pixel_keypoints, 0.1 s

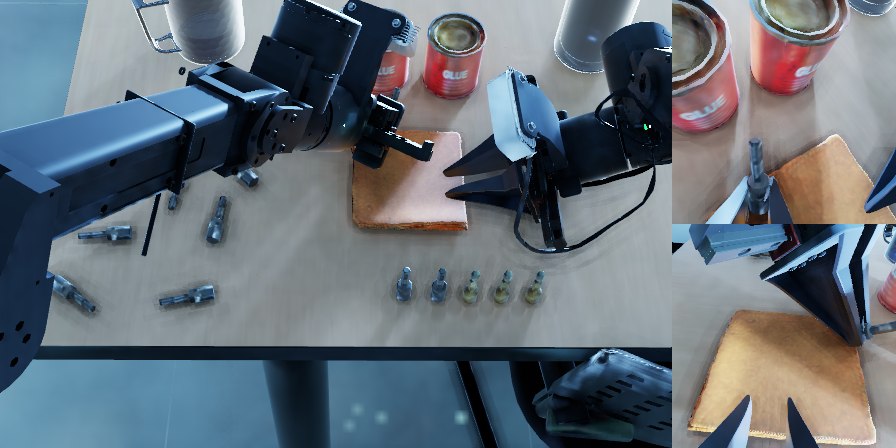R 115 -40 822, -91 23 36, -2 -86 50, 20. L 45 -94 845, 49 -6 87, 81 41 -43, 12. Camera 698, 0 -52 -86

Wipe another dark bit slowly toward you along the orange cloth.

R753391507626466508622418506 L484359504556371507538359501
